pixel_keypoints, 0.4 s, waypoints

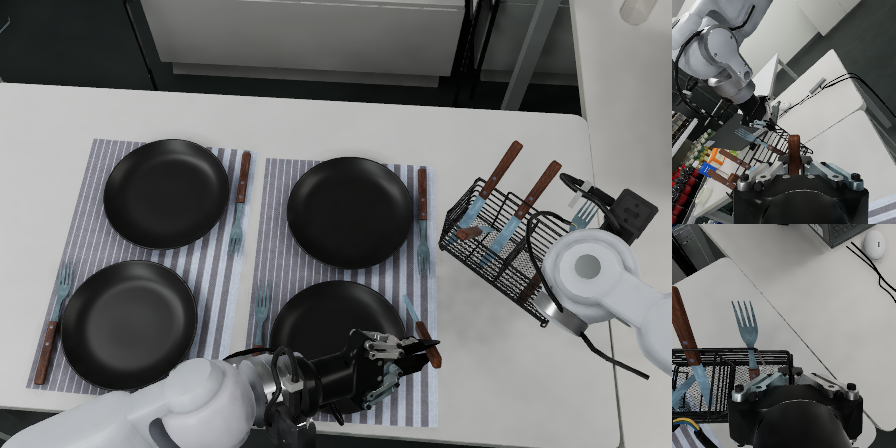R 344 69 997, 29 10 95, 75 59 -29, 3. L 117 152 879, 86 -15 49, -2 95 32, 14. Camera 1102, 0 -44 -90

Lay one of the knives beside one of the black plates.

R751569500741569500753581501 L530718530591711552598694556
